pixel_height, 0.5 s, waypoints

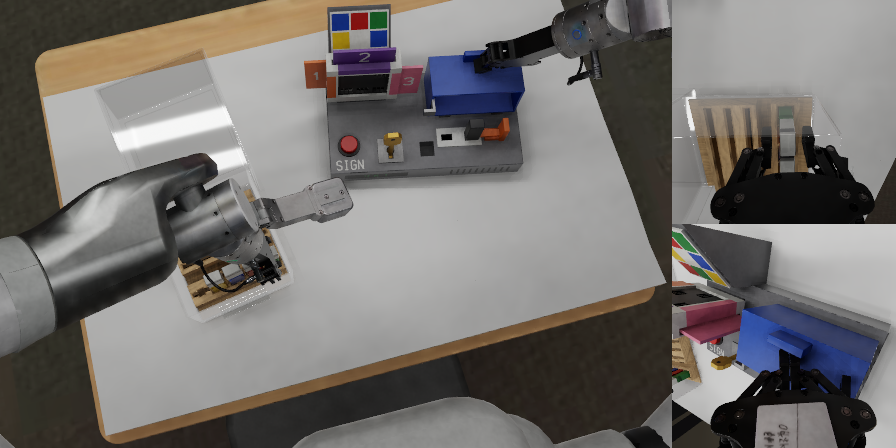R 197 942 460, -58 81 11, 80 55 24, 1. L -89 977 209, 15 98 9, 42 2 -91, 27. Camera 1058, 0 97 25, 100 0 0

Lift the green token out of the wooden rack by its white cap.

R483060115498501499502 L267255080500500500500
